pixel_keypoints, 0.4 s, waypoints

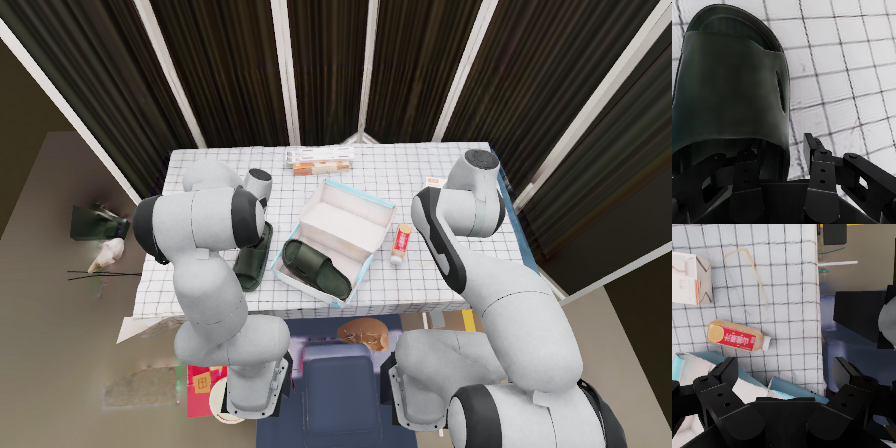R 282 34 999, -4 51 86, -4 86 -51, 85. L -332 78 1252, -34 68 65, -94 -32 -15, 36. Camera 1177, 2 -50 -87

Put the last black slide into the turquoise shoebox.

L413499503397529502415539503
